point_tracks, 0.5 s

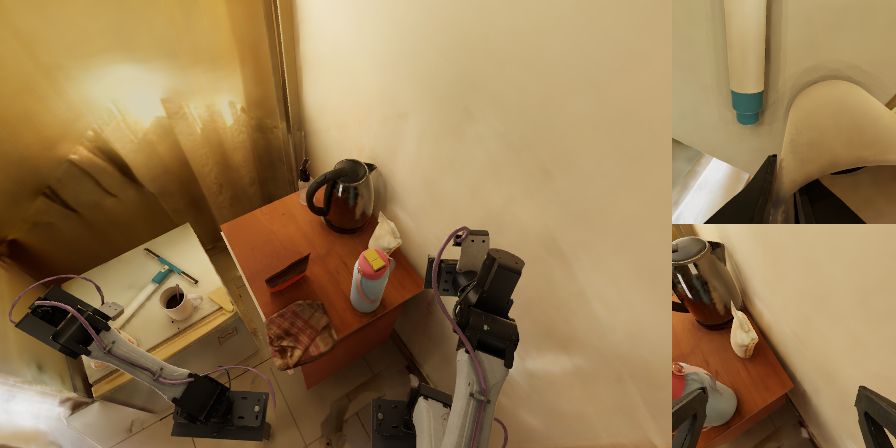R 245 76 777, 0 -38 92, 100 4 2, 90. L -689 340 1102, -6 50 87, 91 39 -16, 9. Camera 1000, 2 -54 -84
0: (473.1, 291.9, 0.667)
1: (427.4, 259.2, 0.776)
2: (479.5, 261.3, 0.778)
10: (81.9, 328.3, 0.998)
11: (107.3, 340.8, 1.100)
12: (99.3, 336.5, 1.104)

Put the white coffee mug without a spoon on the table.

0: (473.1, 291.8, 0.666)
1: (427.4, 259.1, 0.776)
2: (479.5, 261.2, 0.778)
10: (61.7, 318.5, 0.930)
11: (87.2, 332.3, 1.032)
12: (81.3, 329.1, 1.034)
